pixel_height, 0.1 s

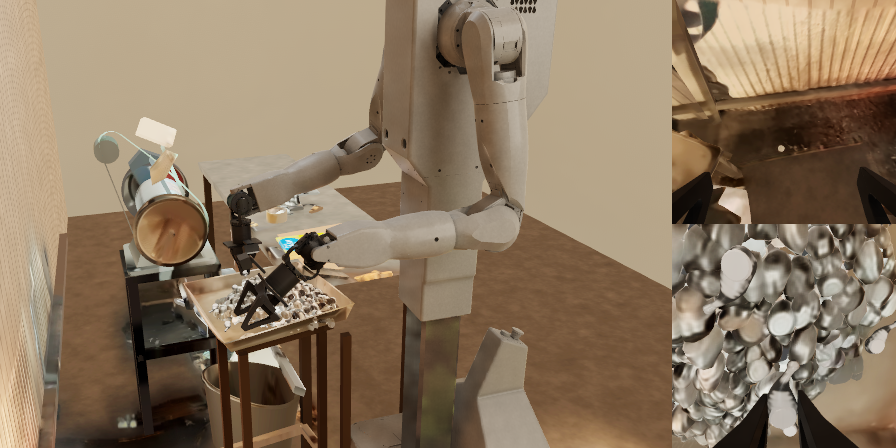R -274 815 1826, 5 99 -13, -92 -1 -40, 18. L -199 679 1275, -72 62 -30, -29 13 95, 89. Base. Camera 922, 0 34 94, 100 0 0

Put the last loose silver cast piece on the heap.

R252276091499500498493 L243318243500500500500 B500500500
